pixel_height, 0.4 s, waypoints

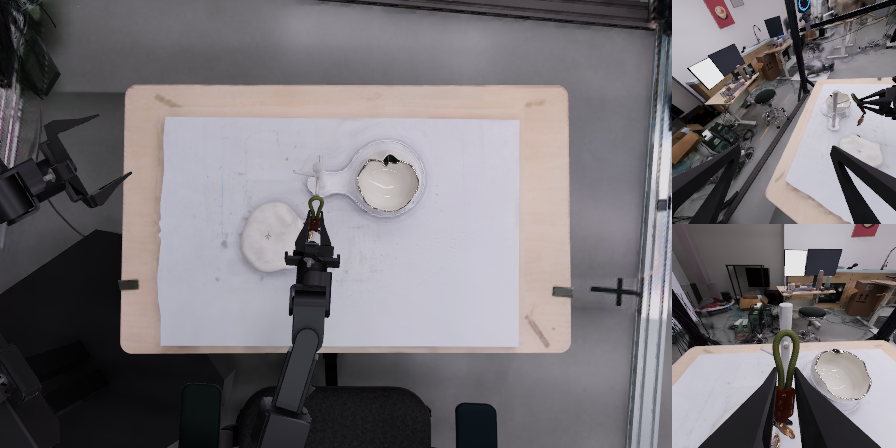R -36 1308 82, 5 21 98, 100 0 -5, 19. L -361 1098 180, 79 34 52, 43 31 -85, 99. Camera 1515, 0 100 5, 100 0 0

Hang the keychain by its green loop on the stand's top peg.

R317209194499500500494 L109147417500500500499
